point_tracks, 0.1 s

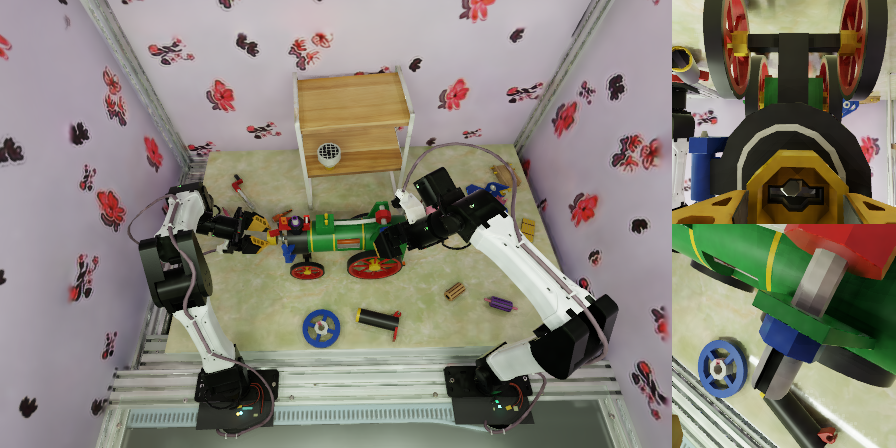R 138 46 826, -50 32 80, 79 -21 58, 93. L -181 32 932, 88 23 41, -2 -86 51, 39. Camera 961, -2 -53 -85
0: (433.4, 227.9, 0.730)
1: (378.1, 250.2, 0.794)
2: (412.2, 238.4, 0.859)
10: (219.4, 226.0, 0.883)
11: (267.2, 226.6, 0.947)
12: (265.4, 246.6, 0.917)

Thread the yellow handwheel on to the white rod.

0: (433.3, 227.8, 0.730)
1: (378.1, 250.2, 0.794)
2: (412.2, 238.4, 0.859)
10: (219.2, 227.2, 0.883)
11: (266.5, 234.0, 0.937)
12: (265.9, 240.7, 0.927)
